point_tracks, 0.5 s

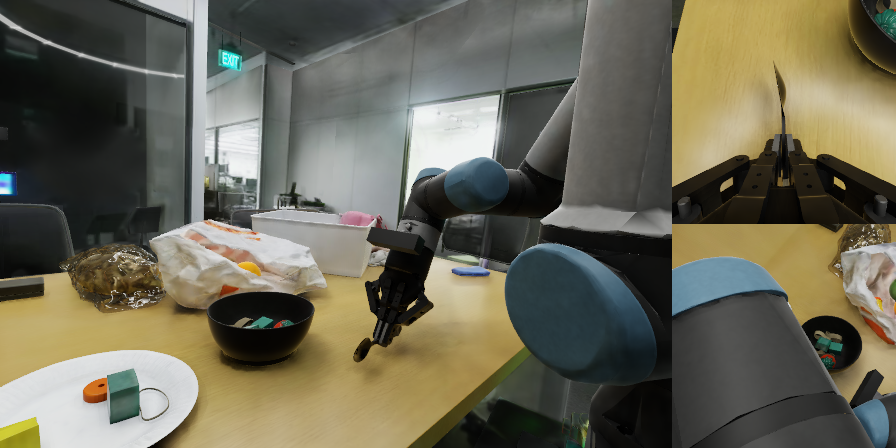R 80 183 546, -37 90 -23, -73 -13 67, 3. Camera 276, 7 -99 -12
0: (406.8, 266.6, 0.573)
1: (389.7, 336.1, 0.538)
2: (378.0, 331.1, 0.554)

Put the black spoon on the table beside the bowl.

0: (406.4, 270.5, 0.574)
1: (396.3, 343.1, 0.530)
2: (371.2, 332.2, 0.563)
